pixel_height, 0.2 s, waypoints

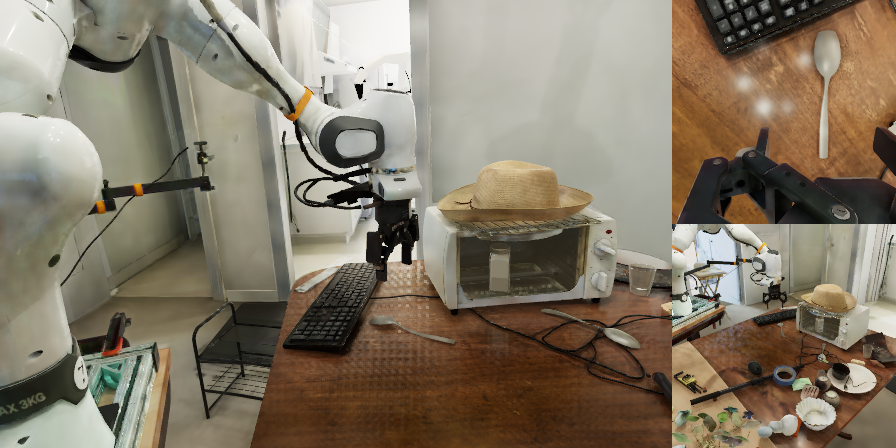R 89 339 797, -2 100 4, 65 -2 76, 88. Camera 489, -2 28 96, 100 8 0

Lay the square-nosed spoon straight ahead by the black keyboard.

R391273151498500501501
